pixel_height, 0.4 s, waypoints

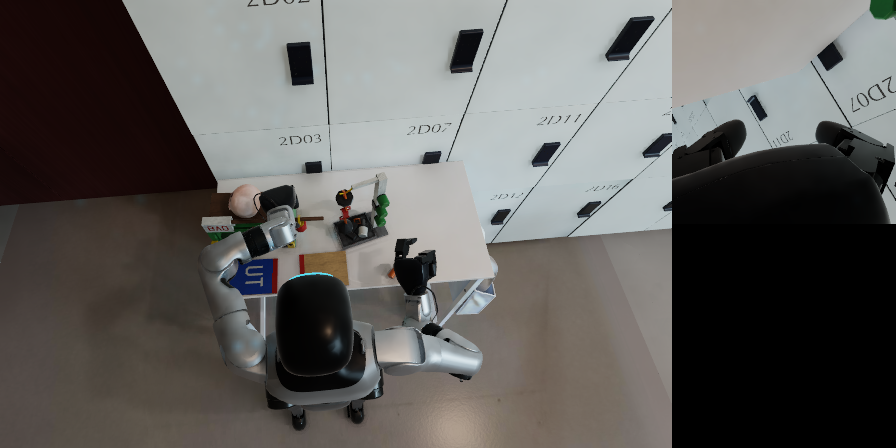R 197 956 415, 47 39 79, -61 -50 61, 57, tips -18 50 129, -20 117 126, -50 44 58. L -125 908 495, 25 97 3, -6 -2 100, 43, tips 11 57 124, 13 108 131, 46 41 54. Camera 1085, -2 89 46, 100 2 0

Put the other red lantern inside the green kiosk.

R421250129500500500505t500500500i500500500 L300220149500501500498t500500500i500500500
